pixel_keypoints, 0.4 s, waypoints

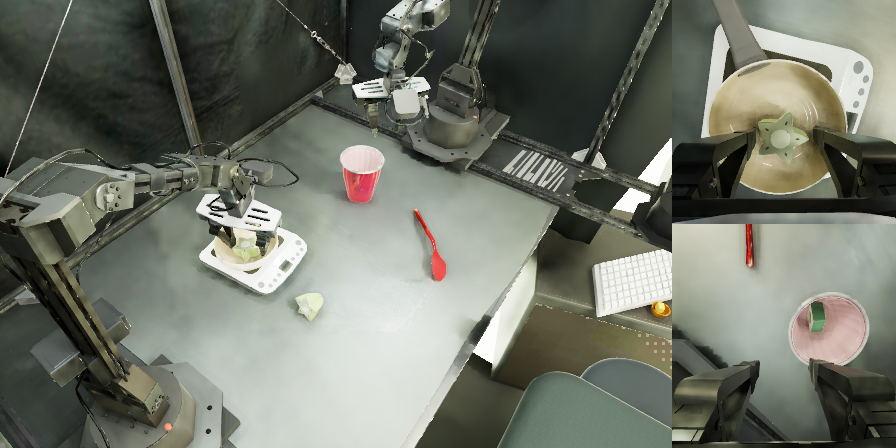R 108 -203 1003, -1 70 71, -97 16 -17, 44. L -173 45 915, 5 56 83, 96 21 -20, 54. Camera 751, 0 -69 -72

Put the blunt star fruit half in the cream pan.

R555282501565356501535362500 L390439433425507439386494441
